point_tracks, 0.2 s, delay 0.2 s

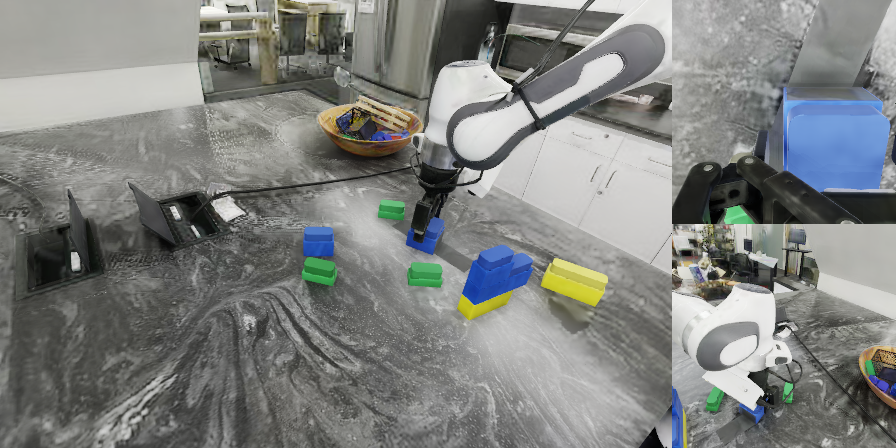R 198 16 801, -4 82 57, -53 46 -71, 88. Camera 499, 4 -82 -57
0: (437.1, 183.1, 0.732)
1: (434.4, 220.1, 0.839)
2: (416.7, 243.8, 0.763)

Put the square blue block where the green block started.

0: (436.7, 183.0, 0.733)
1: (431.4, 223.8, 0.826)
2: (420.6, 238.9, 0.778)
